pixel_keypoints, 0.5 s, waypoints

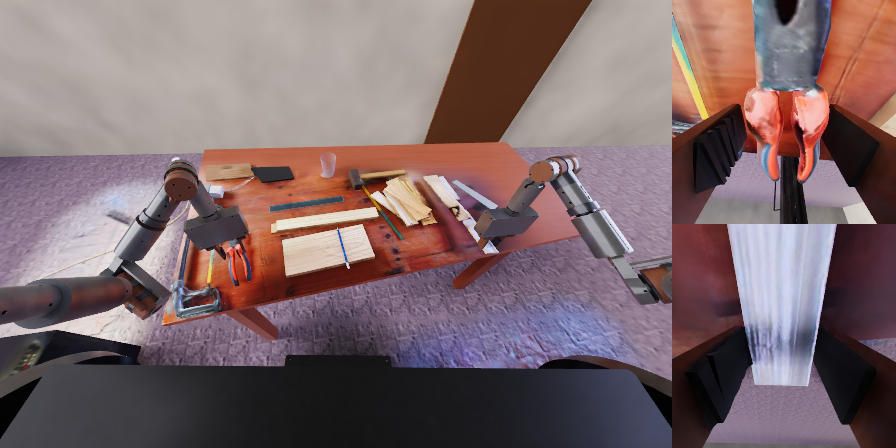R 528 66 743, 2 70 72, 99 -9 6, 42. L -330 86 692, 10 73 67, 92 -33 23, 55. Base. Head 0 53. Camera 678, -1 -60 -80

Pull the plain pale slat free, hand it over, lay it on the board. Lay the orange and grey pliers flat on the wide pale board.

R687518418664558422670557419 L451485517464526506453529523 B500500500
